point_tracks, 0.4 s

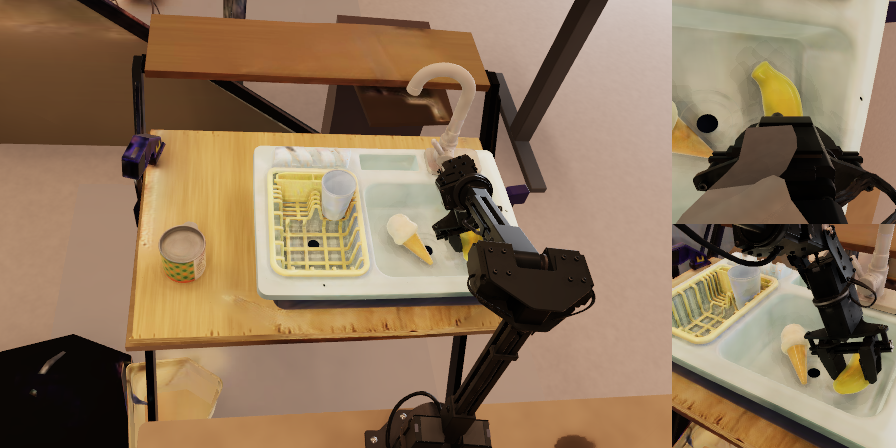R 202 21 913, 30 56 77, 95 -28 -16, 31. Camera 752, 14 -59 -80
0: (460.2, 189.8, 0.821)
1: (454.5, 243.2, 0.917)
2: (488.4, 233.6, 0.909)

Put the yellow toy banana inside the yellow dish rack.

0: (440.3, 145.1, 0.731)
1: (435.3, 206.3, 0.829)
2: (449.2, 201.5, 0.829)
